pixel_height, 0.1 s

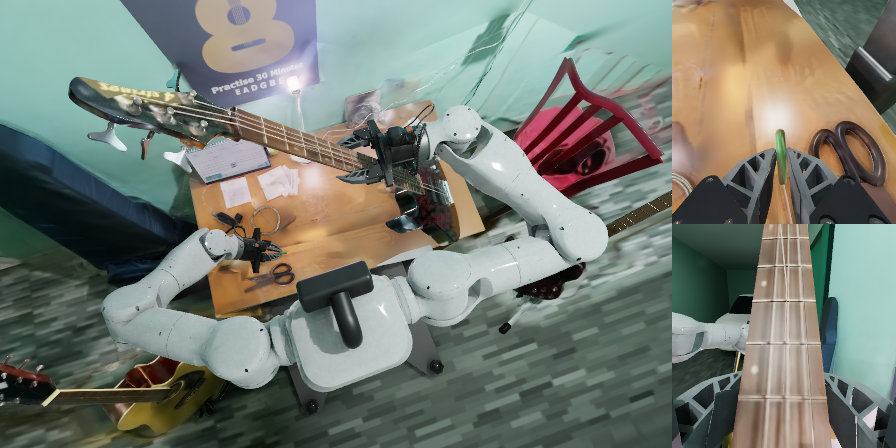R 4 689 302, -97 4 -25, -25 1 97, 53. L -206 1209 200, 69 72 1, 2 0 -100, 8. Camera 1245, -1 97 24, 100 1 0

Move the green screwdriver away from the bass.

R341163560500501501459 L270256031501486501492
